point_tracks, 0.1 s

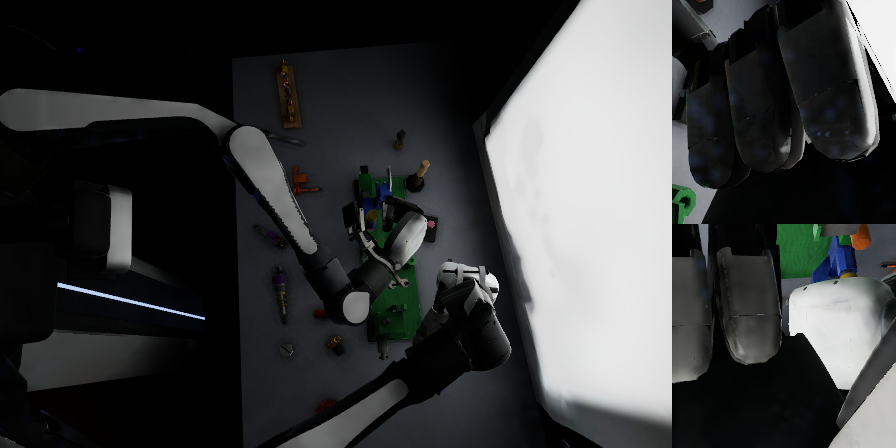R 173 175 691, -54 47 70, -47 52 -71, 89, tips 28 131 69, 31 13 79, 22 72 5, 35 72 -11, 50 70 -24. L 76 -27 792, -23 -17 96, 89 -43 14, 39, tips 36 -103 73, 37 -39 75, 19 -71 12, 34 -70 -2, 41 -78 -26. Camera 866, 0 -29 -96
0: (487.9, 300.0, 0.607)
1: (441.8, 302.3, 0.730)
2: (423.7, 345.6, 0.652)
3: (0.028, 0.131, 0.069)
4: (0.031, 0.013, 0.079)
5: (0.022, 0.072, 0.005)
6: (0.035, 0.072, -0.011)
7: (0.050, 0.070, -0.024)
10: (395.6, 220.0, 0.677)
11: (385.7, 204.6, 0.796)
12: (360.4, 216.7, 0.788)
13: (0.036, -0.103, 0.073)
14: (0.037, -0.039, 0.075)
15: (0.019, -0.071, 0.012)
16: (0.034, -0.070, -0.002)
17: (0.041, -0.078, -0.026)

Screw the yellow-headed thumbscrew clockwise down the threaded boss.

0: (487.9, 300.1, 0.607)
1: (442.2, 301.6, 0.732)
2: (423.2, 346.7, 0.650)
4: (0.031, 0.014, 0.079)
10: (394.9, 221.1, 0.683)
11: (386.6, 205.3, 0.802)
12: (359.1, 218.1, 0.793)
14: (0.037, -0.039, 0.074)
